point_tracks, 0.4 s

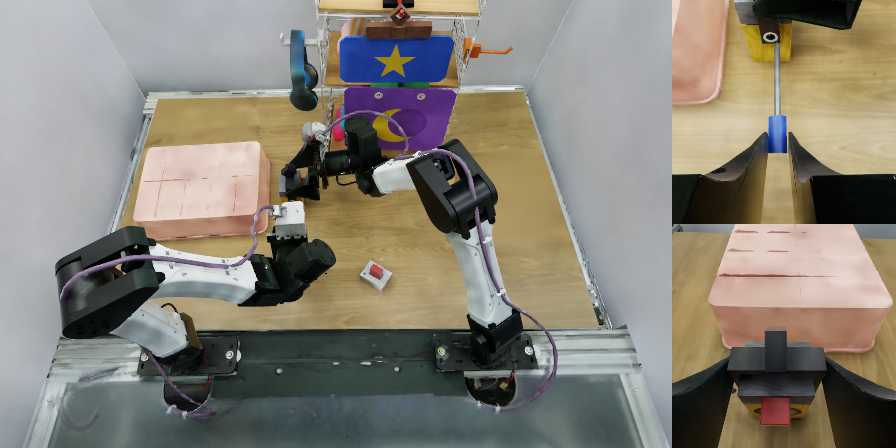R -106 -106 936, -99 11 8, -6 -87 49, 72. L -92 36 894, -4 -59 80, 100 -6 0, 16. Camera 861, -2 -49 -87
0: (341.6, 172.5, 0.927)
1: (290.9, 195.0, 0.914)
2: (290.8, 163.1, 0.959)
10: (292.2, 277.5, 0.798)
11: (303.0, 239.5, 0.894)
12: (287.0, 240.5, 0.894)

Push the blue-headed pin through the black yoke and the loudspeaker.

0: (341.0, 172.3, 0.927)
1: (290.5, 187.7, 0.924)
2: (290.3, 170.1, 0.949)
10: (290.4, 275.9, 0.798)
11: (297.1, 238.5, 0.895)
12: (288.2, 239.2, 0.895)
